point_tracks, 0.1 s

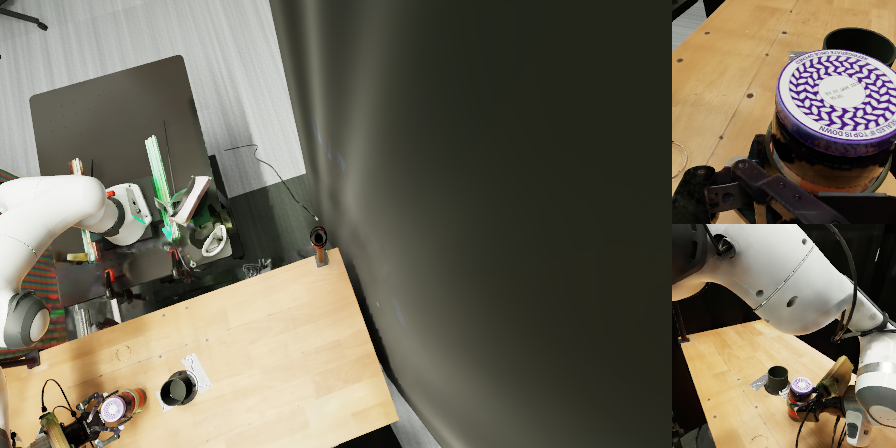R -644 548 1083, 70 -35 63, 58 79 -20, 84. Camera 1258, 0 -24 -97
0: (78.8, 432.5, 1.008)
1: (116.4, 389.1, 1.093)
2: (132.0, 419.8, 1.072)

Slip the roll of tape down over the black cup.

0: (86.9, 429.8, 1.044)
1: (123.9, 390.9, 1.128)
2: (136.2, 413.8, 1.112)
